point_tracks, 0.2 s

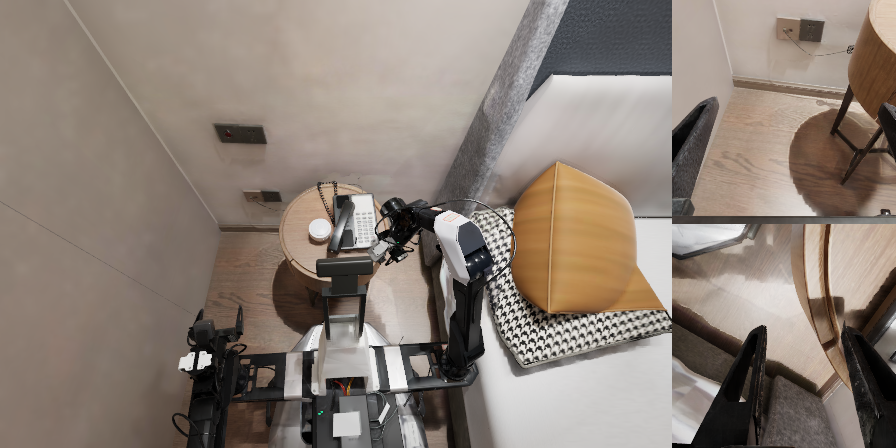R 152 108 1001, -31 58 75, -55 -76 35, 45. L -325 250 863, -11 -72 69, 99 -9 5, 101. Camera 1119, 0 -50 -87
0: (399.6, 236.9, 0.910)
1: (388.5, 265.0, 0.989)
2: (376.4, 249.2, 1.012)
10: (213.6, 355.6, 0.781)
11: (242.5, 310.2, 0.867)
12: (199.0, 314.9, 0.860)

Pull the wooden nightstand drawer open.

0: (392.7, 237.6, 0.928)
1: (384.0, 266.6, 1.002)
2: (370.9, 252.6, 1.025)
